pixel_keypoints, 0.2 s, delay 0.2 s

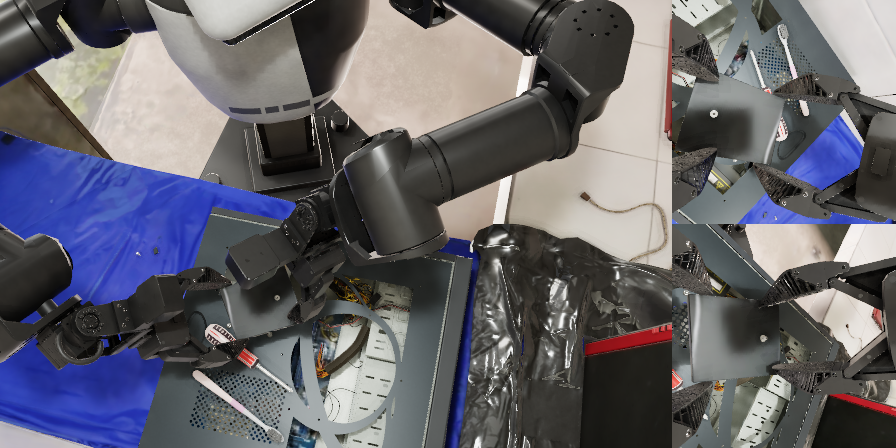R -144 132 886, 67 0 75, 33 89 -30, 84. L -87 106 874, -37 52 77, -56 -79 26, 67. Camera 1202, 0 -31 -95

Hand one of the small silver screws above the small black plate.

R336645500399601493411660507 L468550500422562503463653496
